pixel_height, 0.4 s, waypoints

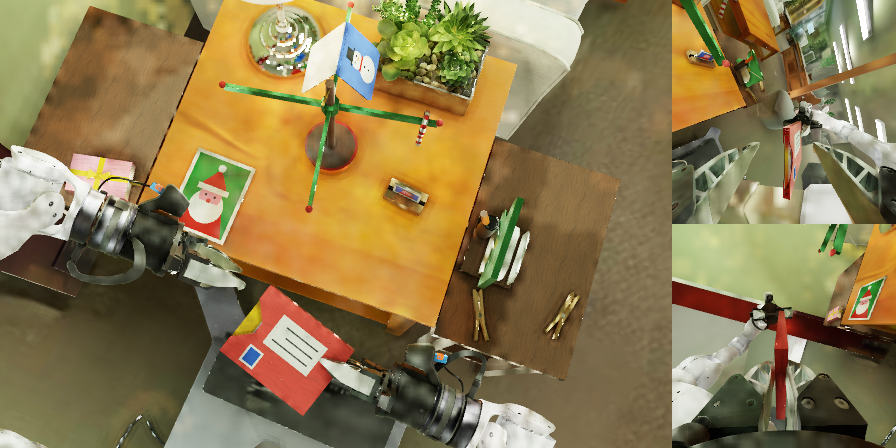R -14 1044 28, -92 -7 39, 4 97 25, 12. L -145 1002 152, 89 34 -32, 20 -89 -41, 70. Camera 1336, 0 98 22, 100 0 0

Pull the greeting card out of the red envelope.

R326366300502498501488 L221290333490506488501
